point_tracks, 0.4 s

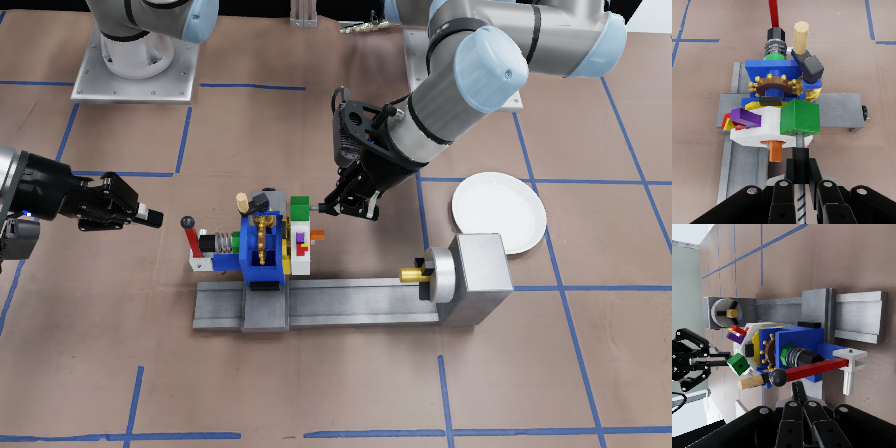R -254 -7 661, 78 27 56, -62 41 67, 0. L -3 -30 706, -54 43 72, -4 -87 49, 14. Camera 792, 5 -49 -87
0: (57.4, 192.6, 0.594)
1: (155.9, 216.0, 0.654)
2: (150.7, 222.0, 0.668)
10: (383.4, 161.5, 0.619)
11: (333.7, 194.3, 0.714)
12: (334.7, 214.0, 0.697)

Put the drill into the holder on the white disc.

0: (57.6, 192.5, 0.594)
1: (156.1, 215.9, 0.654)
2: (150.8, 221.9, 0.668)
10: (377.5, 161.3, 0.619)
11: (328.6, 198.3, 0.710)
12: (329.1, 209.9, 0.700)
